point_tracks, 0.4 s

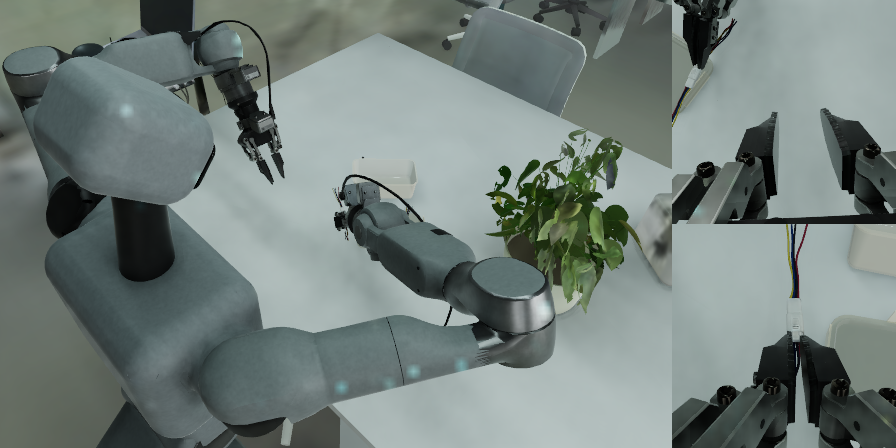R 23 -18 1280, -18 -6 98, 97 -17 17, 8. L -134 -106 1210, 36 89 29, -77 46 -44, 25. Camera 999, 0 -70 -72
0: (356.7, 218.7, 1.162)
1: (339.8, 217.3, 1.278)
2: (351.4, 215.3, 1.282)
10: (254.6, 126.9, 1.176)
11: (268.0, 181.1, 1.201)
12: (284.5, 172.6, 1.220)

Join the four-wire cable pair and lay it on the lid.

0: (370.4, 225.2, 1.194)
1: (360.7, 222.0, 1.313)
2: (368.8, 221.5, 1.314)
10: (254.6, 126.9, 1.175)
11: (267.9, 181.3, 1.200)
12: (284.8, 172.6, 1.220)
